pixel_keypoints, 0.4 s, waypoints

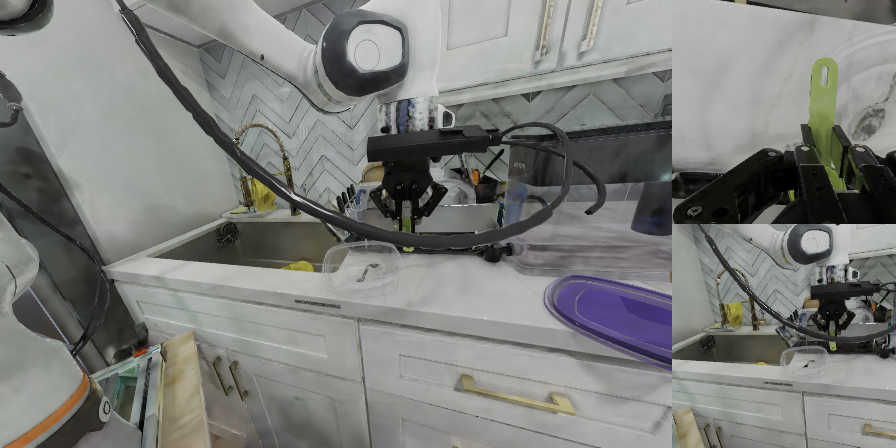R 135 12 411, 12 92 38, -97 3 24, 18. Camera 275, -12 -94 -33

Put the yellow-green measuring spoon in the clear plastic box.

R508437596518522591509522580
